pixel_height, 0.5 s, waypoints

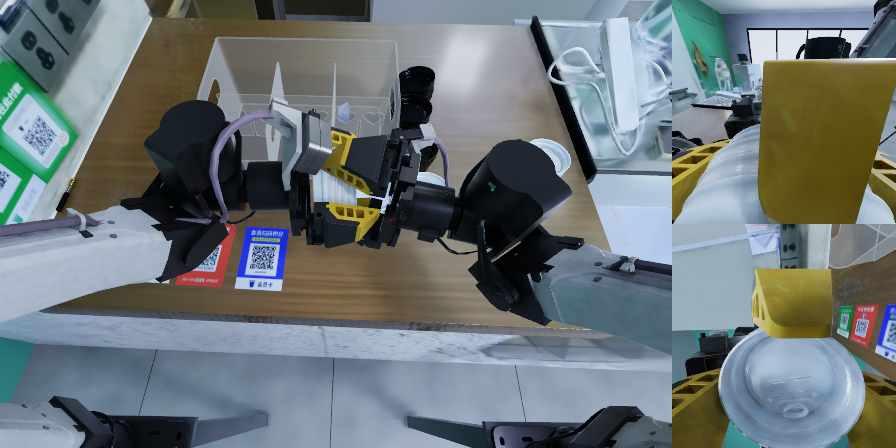R -5 326 221, -97 -2 25, -3 100 -2, 81. L 33 330 228, 100 4 6, 6 -3 -100, 78. Camera 557, 0 88 47, 100 0 0

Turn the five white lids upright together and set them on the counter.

R332187231501500500495 L365183228501500500492
